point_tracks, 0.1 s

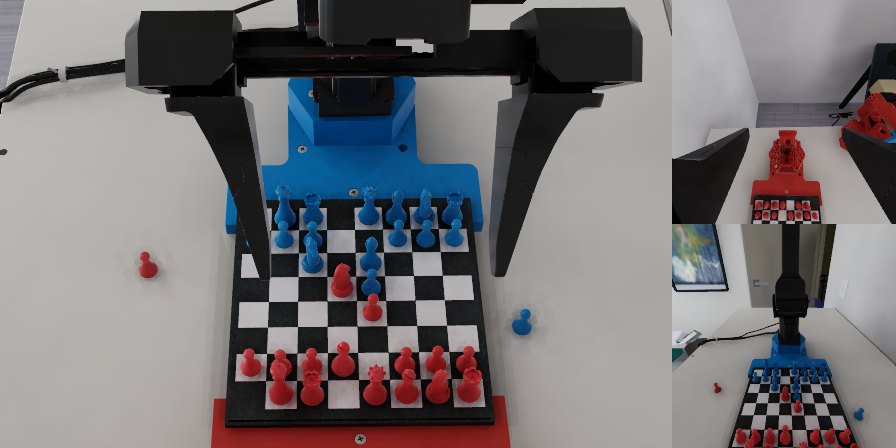R 18 9 397, 1 100 8, -100 1 -2, 86. Camera 659, 0 -58 -81
0: (379.5, -65.4, 0.388)
1: (516.6, 245.3, 0.398)
2: (246.0, 248.8, 0.396)

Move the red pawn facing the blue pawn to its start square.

0: (384.4, -64.1, 0.394)
1: (465.7, 242.7, 0.406)
2: (300.2, 242.8, 0.406)
